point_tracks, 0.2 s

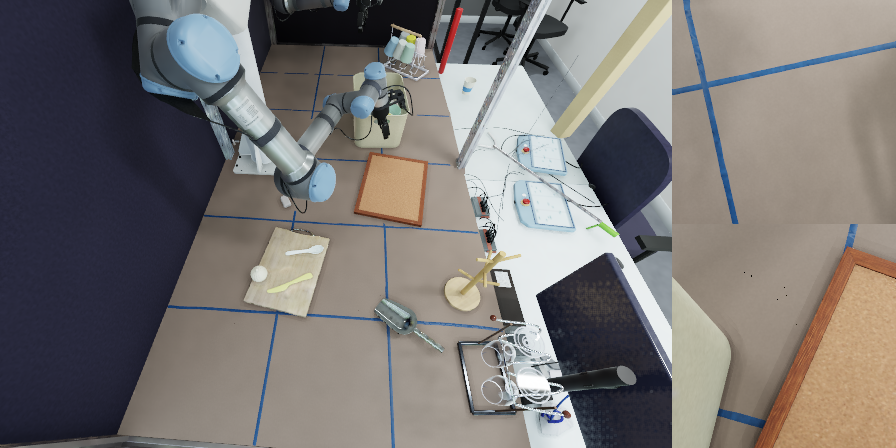R 214 -418 1292, 24 42 88, 20 86 -47, 87. L 145 -1077 1587, 0 55 83, -27 80 -53, 87. Camera 1037, 0 -56 -83
0: (380.6, 111.3, 1.187)
1: (380.3, 123.3, 1.317)
2: (386.7, 140.2, 1.267)
10: (363.7, 4.0, 1.487)
11: (359.9, 34.2, 1.558)
12: (364.1, 25.7, 1.616)

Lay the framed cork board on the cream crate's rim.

0: (389.7, 144.8, 1.161)
1: (387.9, 155.9, 1.291)
2: (390.8, 174.3, 1.236)
10: (363.7, 4.0, 1.487)
11: (359.9, 34.2, 1.558)
12: (364.2, 25.6, 1.616)
